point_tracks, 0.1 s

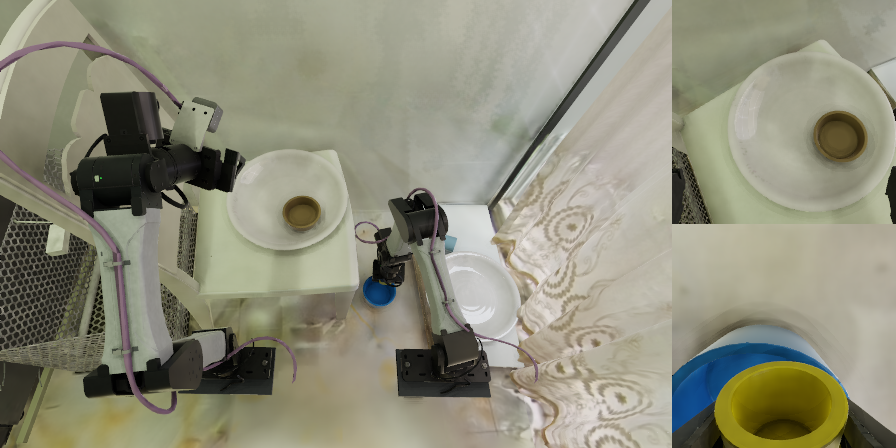R 170 186 1255, 1 42 91, 99 10 -5, 46. L -212 -122 648, 26 -30 92, 93 32 -16, 90. Camera 1257, 2 -49 -87
0: (390.0, 267.2, 1.146)
1: (375.9, 277.2, 1.257)
2: (395.1, 279.1, 1.253)
10: (170.8, 165.2, 0.538)
11: (244.0, 164.2, 0.639)
12: (189.4, 146.3, 0.657)

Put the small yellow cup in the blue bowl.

0: (386.7, 272.7, 1.121)
1: (373.4, 281.6, 1.232)
2: (389.3, 282.1, 1.232)
10: (170.6, 165.3, 0.538)
11: (244.0, 164.1, 0.639)
12: (189.4, 146.2, 0.657)
